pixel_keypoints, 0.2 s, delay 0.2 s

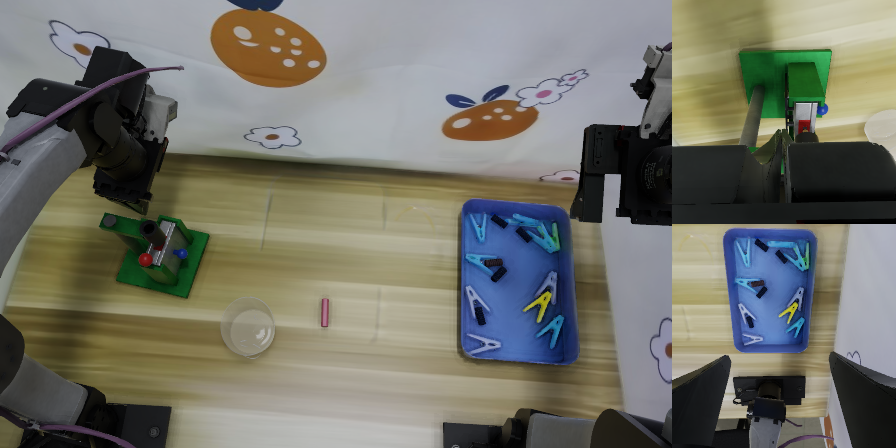R 325 -18 616, 0 -5 100, 100 4 0, 87. L -285 -29 781, 1 22 97, 97 22 -6, 0. Camera 862, 1 -37 -93

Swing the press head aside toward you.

L265475482307522480293518480
